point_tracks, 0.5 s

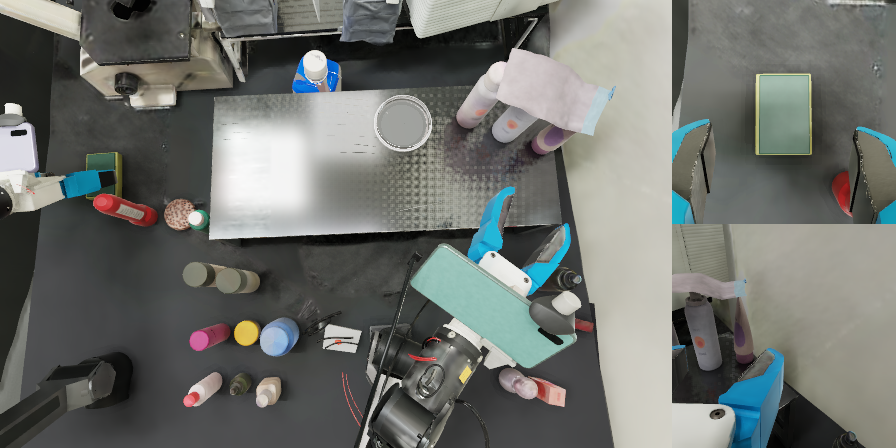R 268 -14 563, 60 -71 36, 78 61 -10, 74. L -490 -90 802, -2 -31 95, 100 -7 0, 106. Camera 855, -1 -15 -99
0: (491.3, 280.4, 0.520)
1: (504.1, 192.8, 0.568)
2: (561.2, 234.8, 0.558)
10: (44.0, 192.3, 0.688)
11: (116.4, 175.2, 0.802)
12: (51.9, 179.8, 0.802)

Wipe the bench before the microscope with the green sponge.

0: (491.3, 280.3, 0.520)
1: (504.1, 192.8, 0.568)
2: (561.2, 234.8, 0.558)
10: (53.3, 191.0, 0.712)
11: (122.2, 174.7, 0.826)
12: (59.1, 178.9, 0.825)
